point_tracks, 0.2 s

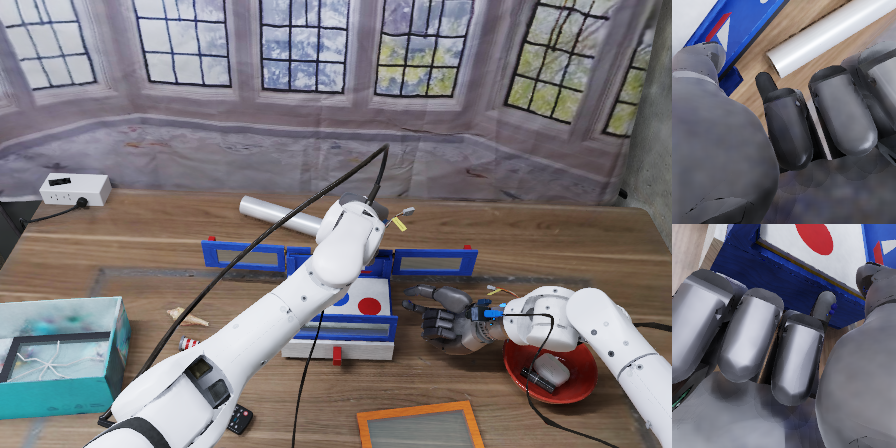R 132 138 1055, -93 -27 24, 3 -72 -69, 21, tips -46 -145 235, -43 -175 234, -17 -140 136, 2 -141 135, 18 -144 125. L 52 51 1077, -23 63 74, -2 -76 64, 31, tips -60 144 228, -59 184 227, -28 144 137, -6 148 132, 11 151 128. Camera 918, 3 -72 -69
0: (471.2, 318.4, 1.026)
1: (405.9, 305.3, 1.069)
2: (408.5, 291.3, 1.041)
3: (-0.046, -0.145, 0.235)
4: (-0.043, -0.175, 0.234)
5: (-0.017, -0.140, 0.136)
6: (0.002, -0.141, 0.135)
7: (0.018, -0.144, 0.125)
10: (381.8, 209.6, 0.988)
11: (362.9, 240.3, 1.093)
12: (364.4, 261.7, 1.061)
13: (-0.060, 0.144, 0.228)
14: (-0.059, 0.184, 0.227)
15: (-0.028, 0.144, 0.137)
16: (-0.006, 0.148, 0.132)
17: (0.011, 0.151, 0.128)

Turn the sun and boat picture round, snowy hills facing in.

0: (471.2, 318.3, 1.026)
1: (405.8, 305.6, 1.070)
2: (408.5, 290.9, 1.040)
4: (-0.043, -0.174, 0.233)
10: (381.2, 211.3, 0.992)
11: (362.3, 241.3, 1.098)
12: (363.8, 263.3, 1.064)
14: (-0.059, 0.183, 0.227)
17: (0.011, 0.152, 0.128)
